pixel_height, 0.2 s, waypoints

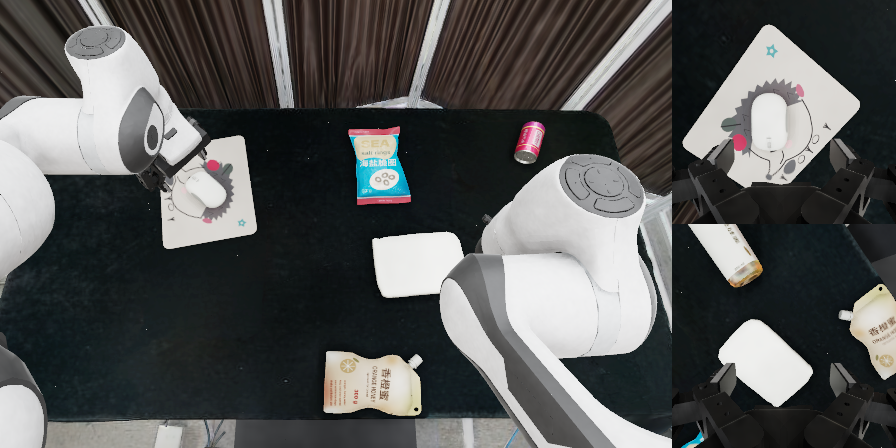R 229 641 160, 0 100 0, -65 0 -76, 85. L -287 714 387, -1 100 0, -64 0 -77, 85. Camera 864, 1 93 36, 100 -1 0

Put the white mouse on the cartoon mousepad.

R475277223500500500501 L185172150500500499501
